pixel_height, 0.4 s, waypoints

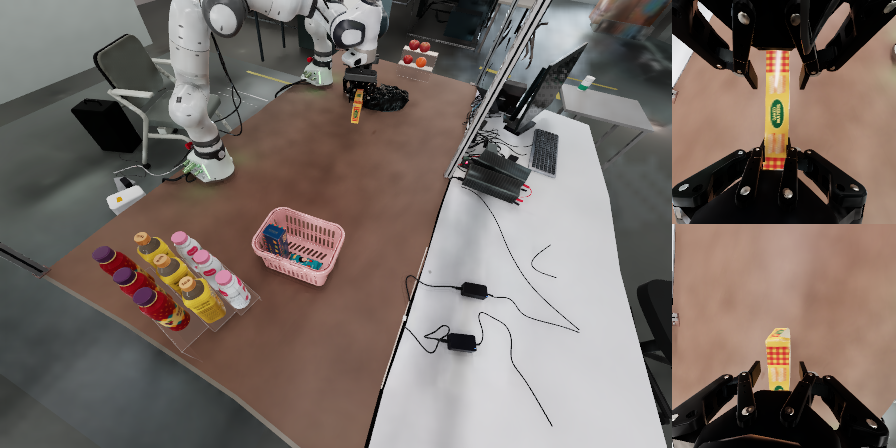R 132 592 1126, 2 100 8, -99 1 14, 67. L 149 615 1223, -4 95 -30, -99 0 14, 32. Camera 879, 5 80 59, 100 -6 0

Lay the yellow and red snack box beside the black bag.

R359087360500500502512 L360095265500504500468
